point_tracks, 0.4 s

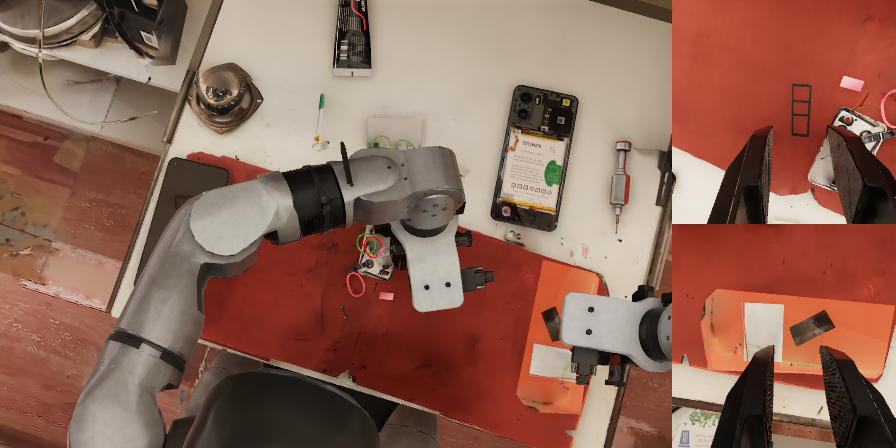R 249 116 853, -40 13 91, 16 -97 21, 24. L 88 45 899, 3 46 89, -99 14 -3, 30. Camera 932, 0 -19 -98
0: (670.3, 336.7, 0.744)
1: (578.5, 359.2, 0.848)
2: (582.6, 316.6, 0.857)
10: (424.3, 213.2, 0.792)
11: (394.8, 268.7, 0.898)
12: (440.4, 262.3, 0.899)

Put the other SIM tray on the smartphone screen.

0: (671.2, 335.4, 0.742)
1: (578.4, 357.1, 0.847)
2: (582.6, 314.5, 0.856)
10: (425.0, 211.4, 0.791)
11: (394.4, 267.0, 0.897)
12: (441.2, 260.6, 0.899)
